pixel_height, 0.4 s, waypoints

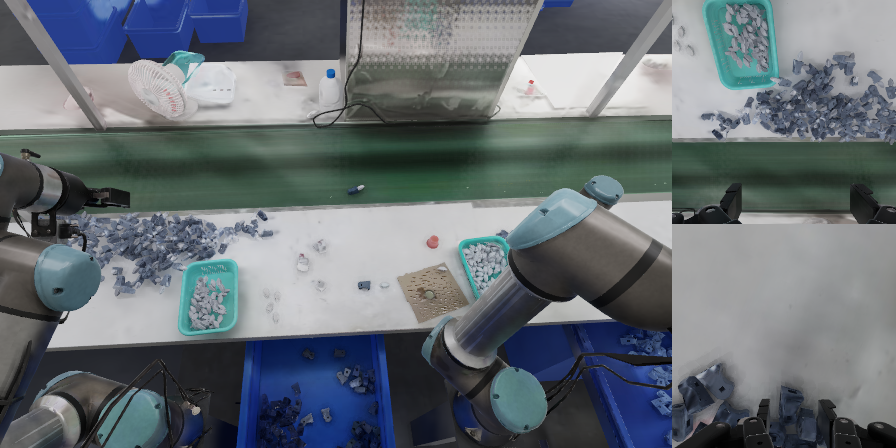R 629 983 538, 0 100 0, 43 0 -90, 43. L -467 618 450, -1 88 48, -100 1 -4, 87. Camera 1047, 1 84 55, 100 -1 0

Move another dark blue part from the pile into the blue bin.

R535260018500500500499 L106204428500500500501
